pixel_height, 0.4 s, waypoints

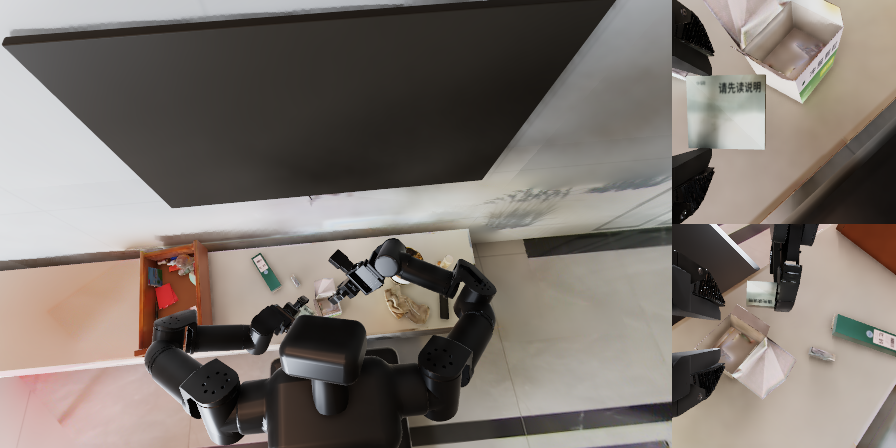R -17 1258 260, -46 89 -6, 55 34 77, 30. L -165 1371 217, 18 95 26, -57 32 -76, 69. Camera 1456, -1 92 40, 100 1 0

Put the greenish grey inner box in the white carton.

R326295202500500500499 L297307099528507483490
